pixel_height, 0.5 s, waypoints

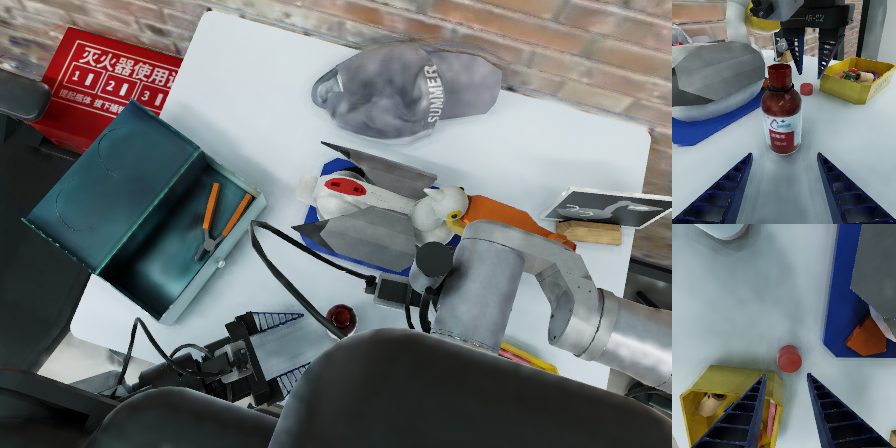R 160 824 81, -1 100 0, 26 1 96, 43. L -42 834 49, 90 21 38, 39 3 -92, 67. Camera 872, 0 97 26, 100 0 0

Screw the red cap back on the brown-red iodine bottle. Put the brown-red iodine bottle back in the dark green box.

R444316017501500500501 L323331031500500500496
